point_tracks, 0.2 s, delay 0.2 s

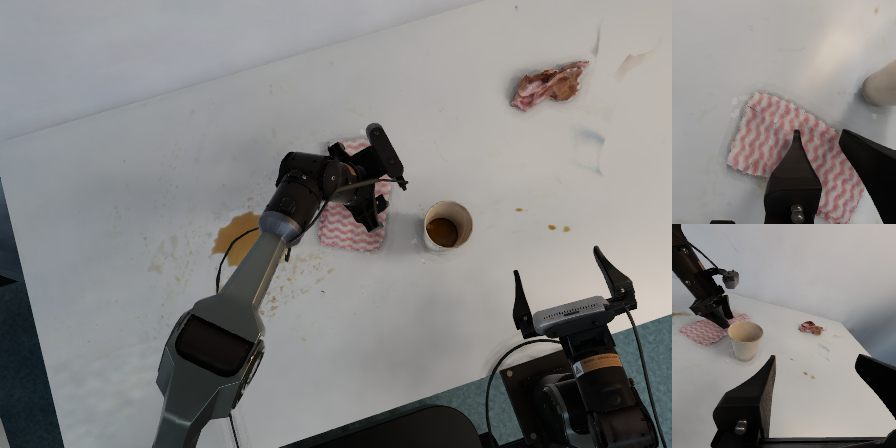R 298 60 867, -14 -82 55, 92 -31 -22, 100. L 61 -51 1020, 45 6 89, 41 87 -26, 45. Camera 1010, 0 -25 -97
0: (590.2, 351.6, 0.801)
1: (514.0, 281.5, 0.880)
2: (603.2, 255.0, 0.854)
10: (341.2, 182.9, 0.913)
11: (383.4, 209.5, 1.011)
12: (365.8, 174.1, 1.028)

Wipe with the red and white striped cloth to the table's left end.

10: (342.8, 184.5, 0.928)
11: (383.8, 208.7, 1.028)
12: (366.2, 174.5, 1.044)
